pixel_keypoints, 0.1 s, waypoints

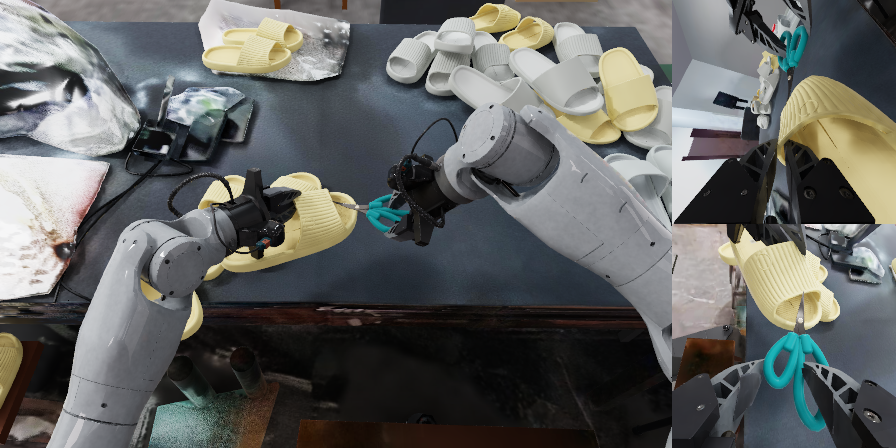R 97 -7 750, -46 33 82, 14 -89 44, 47. L -69 -44 760, 61 -33 72, -5 89 46, 5. Camera 771, 0 -59 -81

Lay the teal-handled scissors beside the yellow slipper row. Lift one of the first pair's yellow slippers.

R642453478589505495590487468 L405493498459468496460452499
